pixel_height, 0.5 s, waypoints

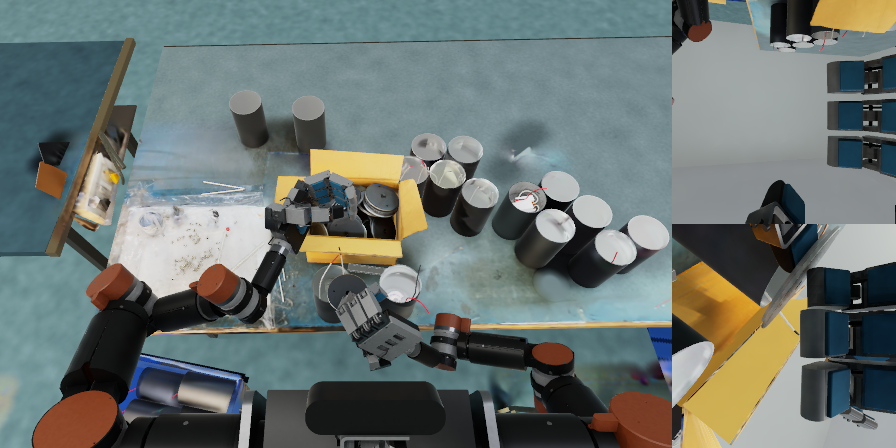R 14 1033 356, -29 32 90, 18 94 -28, 0, tips -99 -74 130, -82 -84 114, -51 -88 92, -26 -103 87. L 5 809 487, 94 -19 -29, 35 48 81, 34, tips -100 66 135, -97 112 134, -70 127 131, -42 138 125. Camera 1232, -2 88 48, 100 2 0

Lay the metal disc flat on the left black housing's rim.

R339300181501500500500t500501501i500500500m500500500r500500500 L346205423500500500502t500501500i500500500m500500500r500499499
